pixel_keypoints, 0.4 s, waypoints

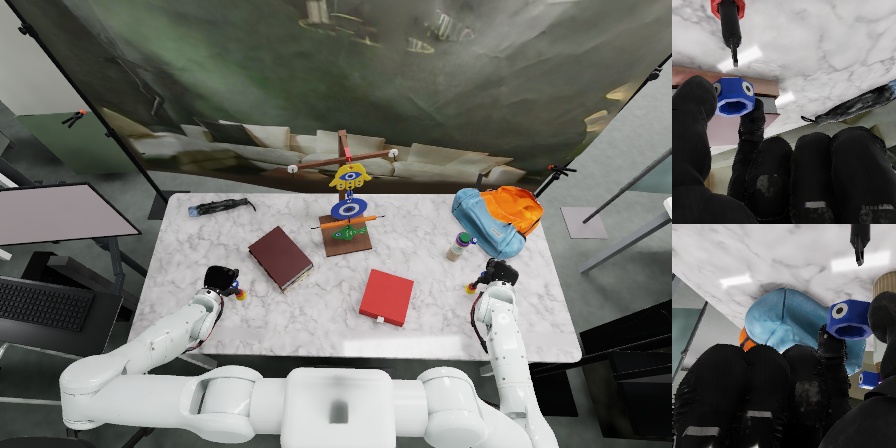R 519 175 1204, -22 25 94, -72 61 -33, 27, tips -24 -147 181, -18 -174 176, -14 -128 91, -2 -131 77, 6 -133 70. L -357 211 1226, 34 39 85, -23 -85 48, 25, tips -32 147 195, -16 169 191, -29 126 96, -17 127 82, -2 122 75. Camera 1291, -1 -49 -87

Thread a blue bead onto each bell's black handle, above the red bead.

R668574522648574519641585522t500500500i500500500r500500500 L376576499397583497399596502t500500500i500500500l500500500
